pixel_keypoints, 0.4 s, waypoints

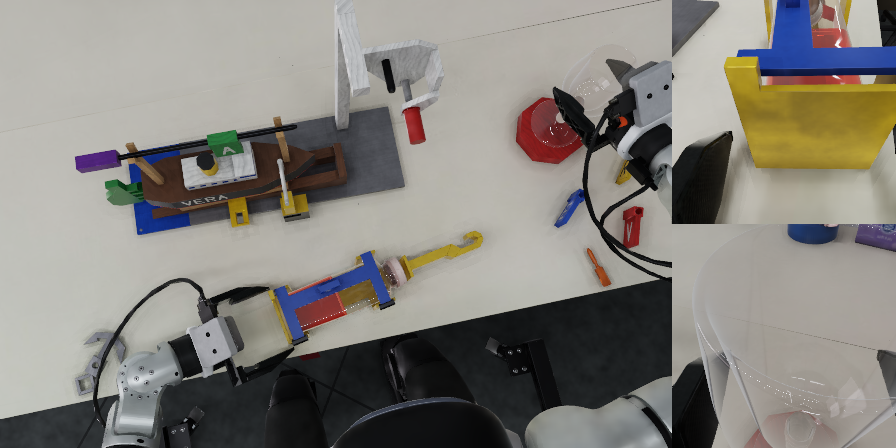R 297 -169 733, -44 -75 50, 88 -46 9, 68. L -81 126 794, 86 -29 41, 39 90 -18, 78. Camera 844, 0 -19 -98

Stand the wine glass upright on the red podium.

R814396519720314520767276517 L347699500452703499422592501
